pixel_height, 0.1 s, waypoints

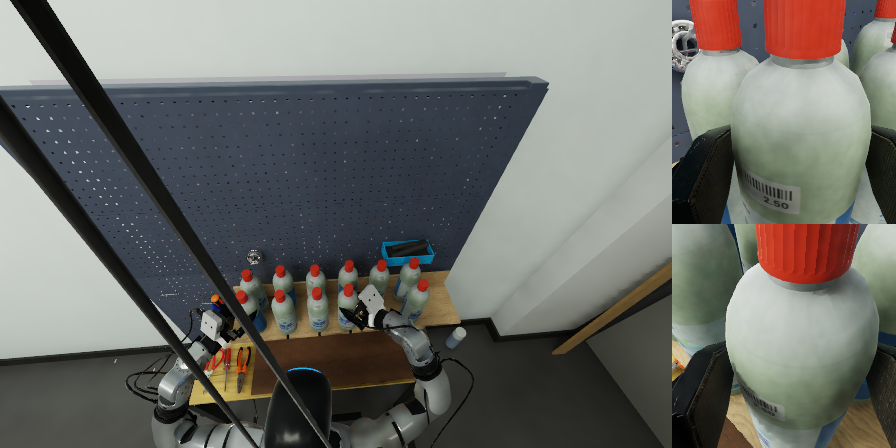R 46 689 359, -71 35 61, 66 2 75, 58. L -240 671 332, 54 2 84, 84 0 -54, 57. Camera 1145, 1 72 70, 100 -1 0

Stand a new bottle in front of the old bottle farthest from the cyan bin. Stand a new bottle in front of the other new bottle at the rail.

R351299472506502505459 L246308475500501500459
